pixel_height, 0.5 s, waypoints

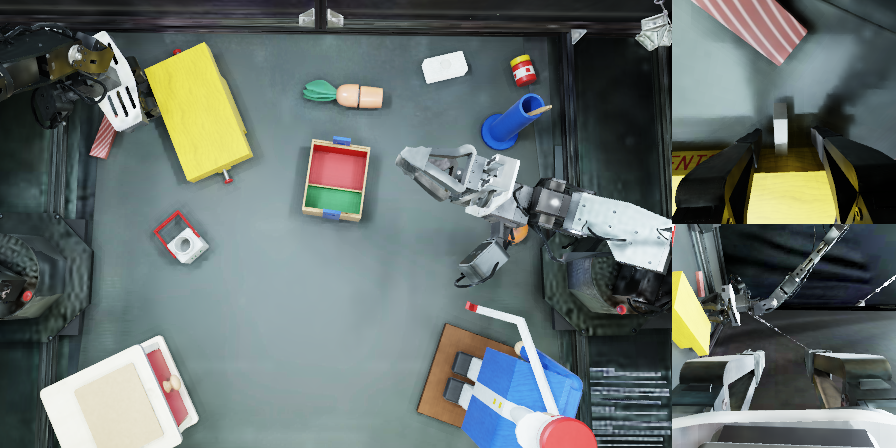R 105 574 140, -96 -2 27, 1 -100 -1, 32. L -281 818 298, 14 99 6, -41 1 91, 39. Camera 835, 4 99 11, 100 -4 0

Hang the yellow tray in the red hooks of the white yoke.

R408160261500500500499 L153100013501500499499
